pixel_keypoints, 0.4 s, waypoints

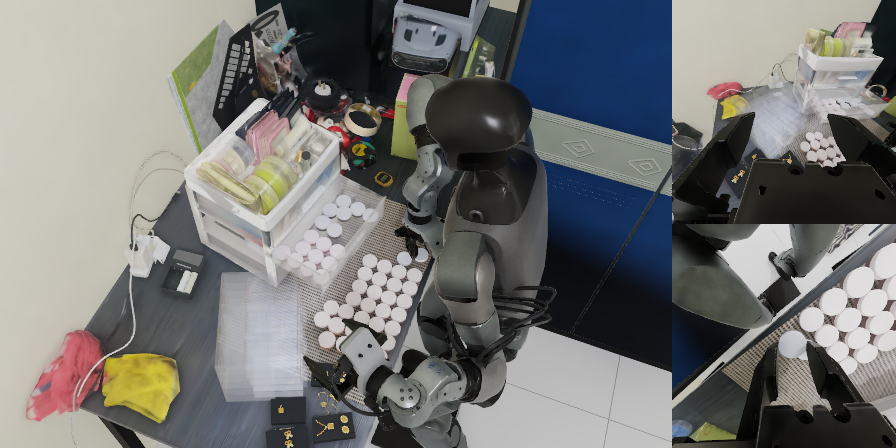R 171 57 1418, 9 69 72, -88 40 -28, 28. L -11 186 1102, -68 -43 60, 71 -61 36, 82. Camera 1239, 0 -58 -82

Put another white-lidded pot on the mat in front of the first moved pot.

R585480501593536499577548501 L547739500
